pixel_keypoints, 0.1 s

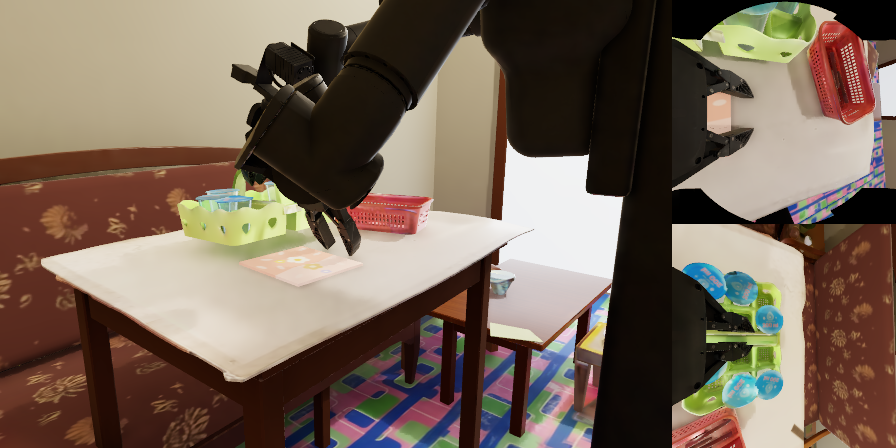R -167 -98 1014, -34 79 51, 67 -18 72, 17. L 11 44 944, 34 78 52, 69 16 -70, 61. Camera 272, -1 -97 -23

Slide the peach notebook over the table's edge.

R436354500417430507425430494 L478465492514546495487534491
